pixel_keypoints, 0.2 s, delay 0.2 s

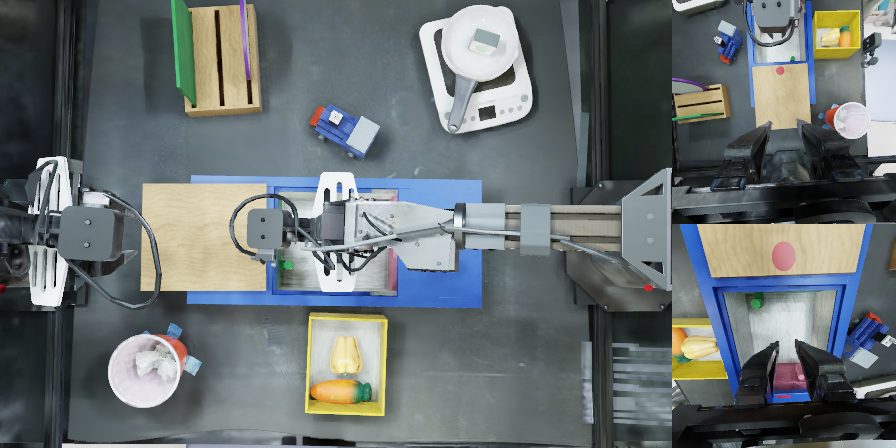R -9 17 757, -19 7 98, 1 -100 7, 22. L -246 13 622, 48 6 88, -2 100 -5, 35. Camera 848, 1 -6 -100

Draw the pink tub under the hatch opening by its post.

R526489465522524473523473473 L203509511297548511299486511
